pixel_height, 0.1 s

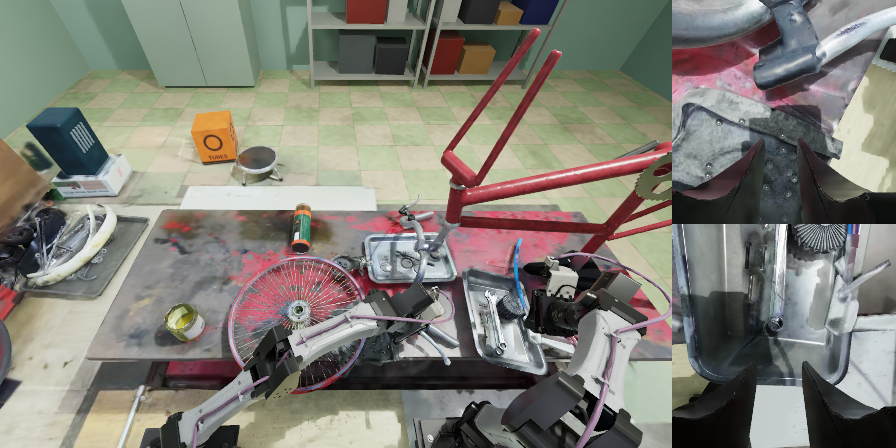R 508 708 282, 3 86 51, 100 1 -8, 32. L 192 825 299, 46 87 18, 38 0 -93, 22. Camera 881, 1 76 65, 100 -1 0

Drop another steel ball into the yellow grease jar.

R534323172500500500499 L398336042500501504499
